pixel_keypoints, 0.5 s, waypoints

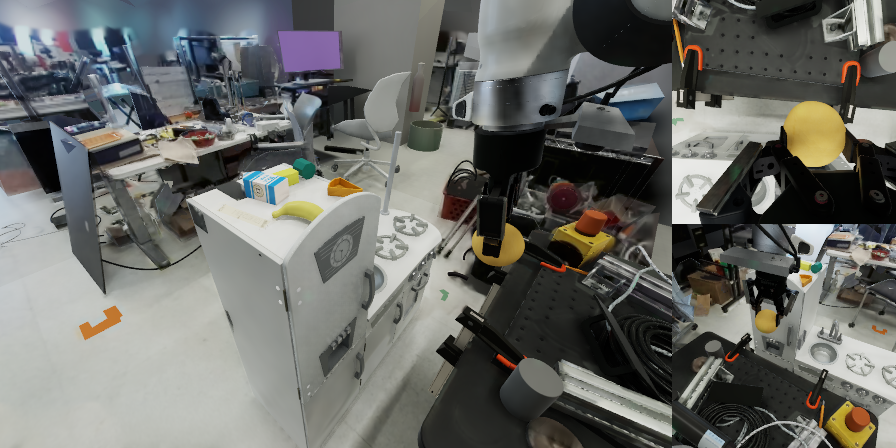R 238 25 404, 17 88 45, -60 45 -66, 57. Camera 373, 1 -82 -57

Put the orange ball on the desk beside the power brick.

R737472476720571451722595512
